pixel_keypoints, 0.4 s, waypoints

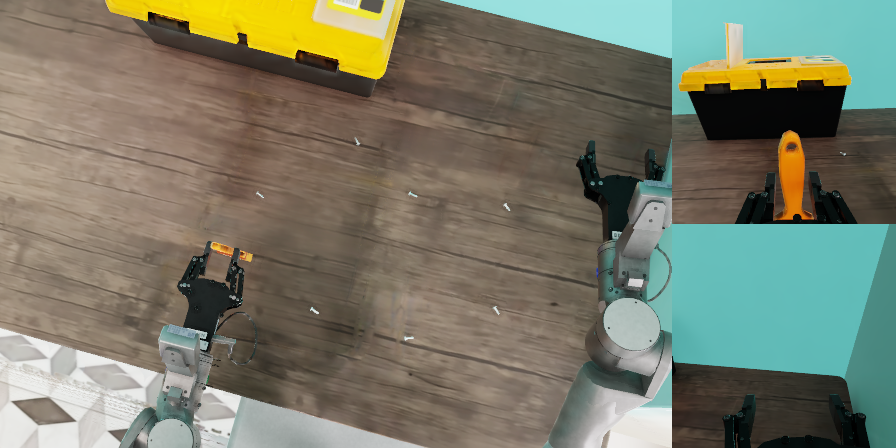R 378 -92 1113, 14 -87 47, 99 14 -3, 70. L -160 43 1175, 25 -94 24, 97 25 -4, 31. Camera 1325, 0 -21 -98

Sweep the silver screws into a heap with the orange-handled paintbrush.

L381615498420504503407495503
